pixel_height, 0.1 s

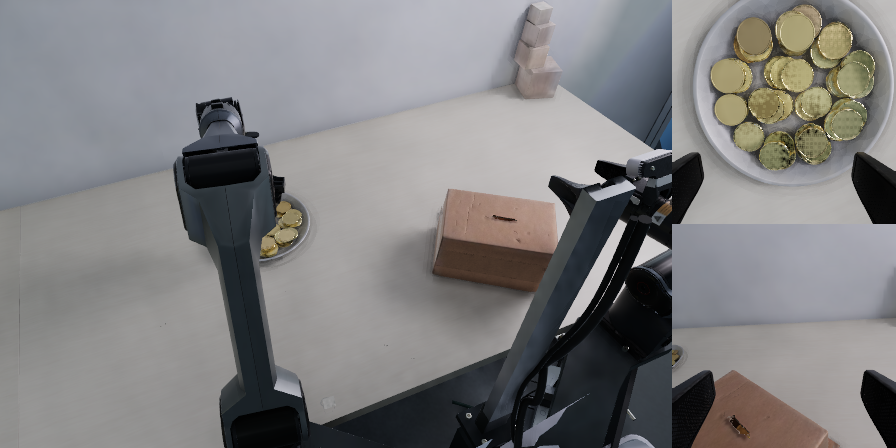R 393 539 624, -48 17 86, 87 9 48, 100. L -167 663 674, 1 99 15, 100 -1 -4, 100. Camera 759, 0 72 69, 100 0 0

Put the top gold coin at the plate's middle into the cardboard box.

L247205088498504500473
